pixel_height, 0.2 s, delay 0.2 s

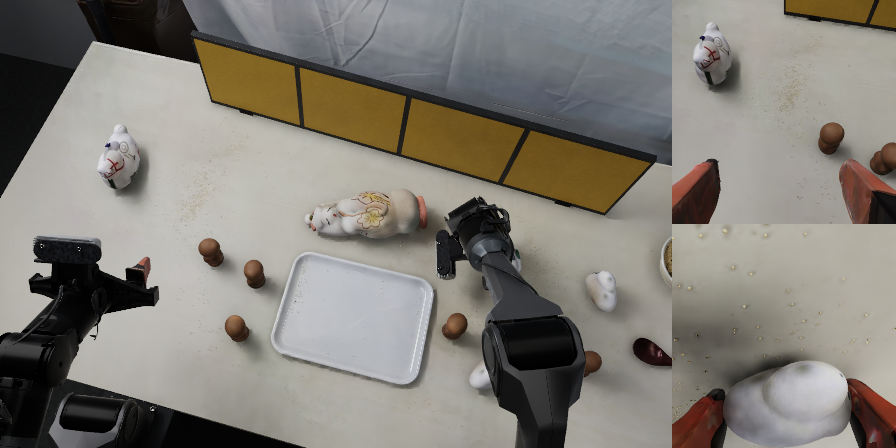R 300 961 382, 45 89 6, 1 -7 100, 71. L -310 757 299, 7 65 76, 99 2 -10, 69. Camera 985, 0 90 43, 100 0 0

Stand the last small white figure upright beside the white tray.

R509253053505502499498 L117264228500500500501
